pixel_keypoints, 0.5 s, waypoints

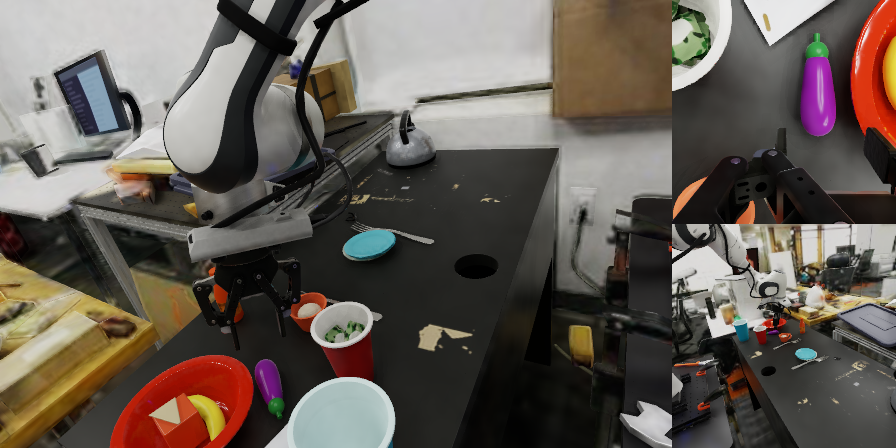R -104 154 577, 14 97 22, -94 20 -27, 60. Camera 445, -22 -86 -46

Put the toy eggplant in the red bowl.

R414568598454688496397700554
